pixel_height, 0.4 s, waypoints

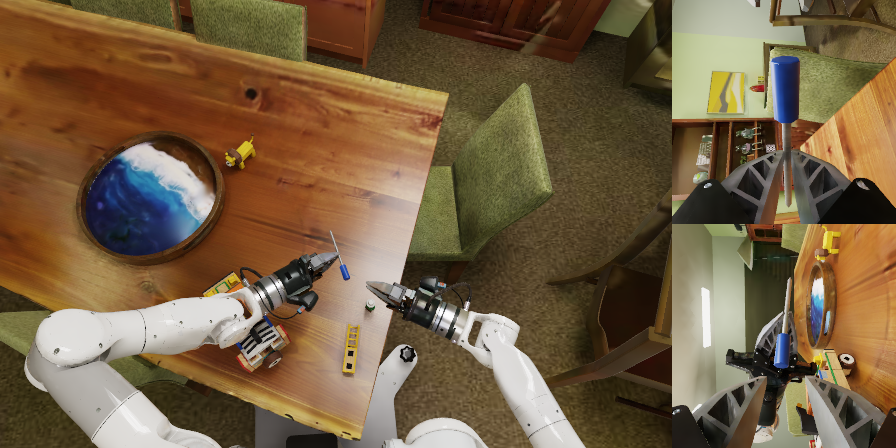R 73 1061 317, -90 6 44, 6 100 -2, 29. L -13 1065 395, 81 18 56, -12 98 -15, 5. Camera 1285, -1 91 41, 100 1 0

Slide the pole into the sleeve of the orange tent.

R364283221485501519499 L334255220500501500495
